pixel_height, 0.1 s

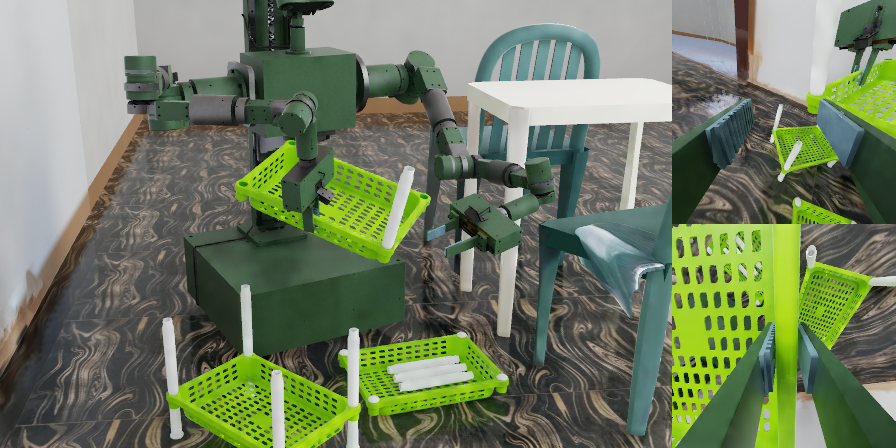R -53 572 1571, 3 97 26, -43 25 -87, 17. L 219 591 1507, -86 19 -47, -51 -24 83, 60. Camera 1111, 0 34 94, 100 0 0

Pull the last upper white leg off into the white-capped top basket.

R312223539500500500483 L431223565497498513501
